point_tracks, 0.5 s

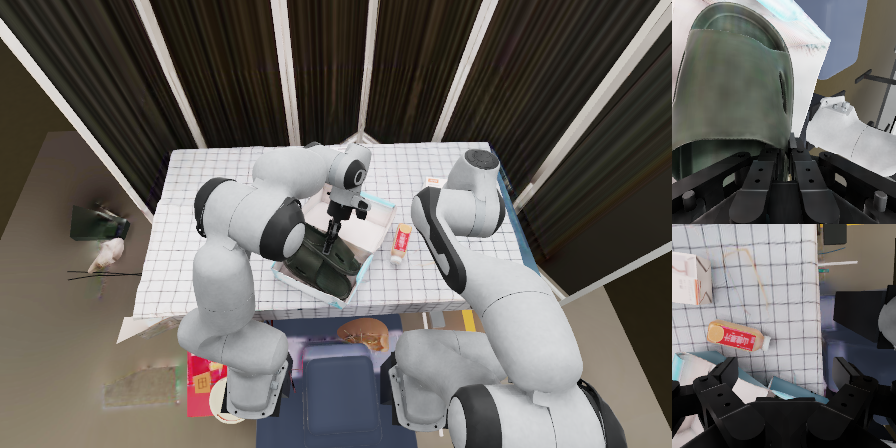R 282 34 999, -4 51 86, -4 86 -51, 85. L -28 75 1126, -31 92 25, 0 26 -97, 6. Camera 1177, 2 -50 -87
0: (449.5, 213.3, 0.896)
1: (434.2, 220.2, 1.026)
2: (438.0, 252.8, 0.972)
10: (338.9, 212.7, 1.096)
11: (327.2, 249.0, 1.113)
12: (327.3, 246.4, 1.138)

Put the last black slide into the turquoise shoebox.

10: (338.9, 214.6, 1.107)
11: (327.2, 250.2, 1.128)
12: (327.3, 248.1, 1.147)
